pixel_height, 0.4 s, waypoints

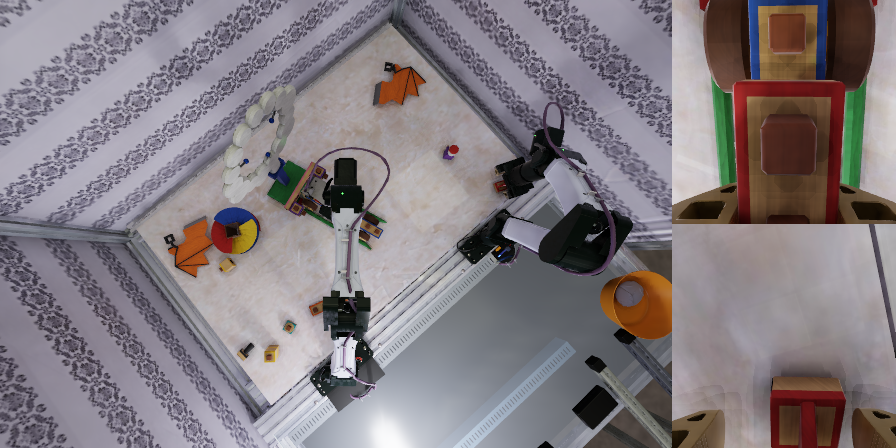R 523 925 233, 1 100 3, 33 3 -94, 55. L -19 876 151, -21 97 10, 51 2 86, 31. Camera 950, -1 99 11, 100 1 0

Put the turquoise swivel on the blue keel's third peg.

R501186013497501501501 L332206074500500500469
